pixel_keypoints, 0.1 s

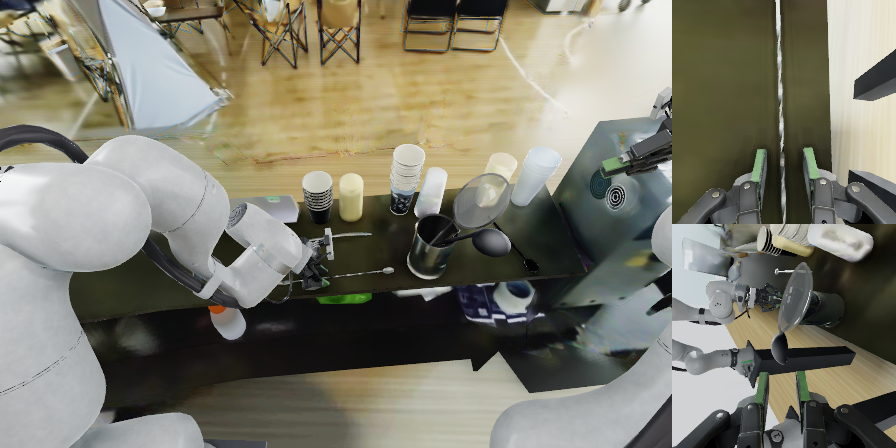R 564 -115 715, -87 31 39, 48 30 82, 28. L -36 148 969, 51 48 71, 12 78 -61, 37. Camera 868, -2 -61 -79

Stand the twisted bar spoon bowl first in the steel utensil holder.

R844382500774408496770425503 L463553503489590505487568499
